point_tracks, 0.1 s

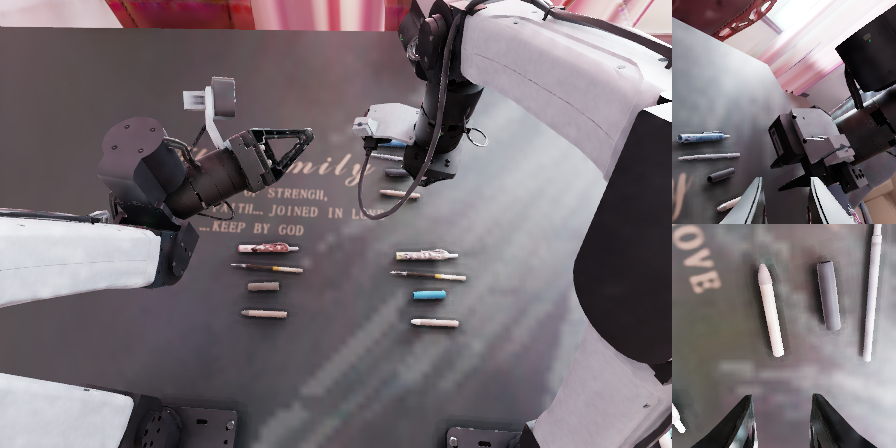R 129 -77 559, 2 39 92, 27 -89 37, 29. L -47 -110 487, 84 -47 26, 36 13 -93, 23. Camera 557, -3 -42 -91
0: (443.2, 118.4, 0.449)
1: (420.8, 185.7, 0.550)
2: (427.0, 157.9, 0.568)
10: (212.1, 179.5, 0.456)
11: (304.1, 136.6, 0.467)
12: (295.1, 139.3, 0.506)

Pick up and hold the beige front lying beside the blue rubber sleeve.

0: (435.1, 120.4, 0.458)
1: (416.8, 188.2, 0.557)
2: (420.6, 160.3, 0.577)
10: (214.1, 174.6, 0.451)
11: (307.7, 131.6, 0.454)
12: (299.8, 132.4, 0.493)
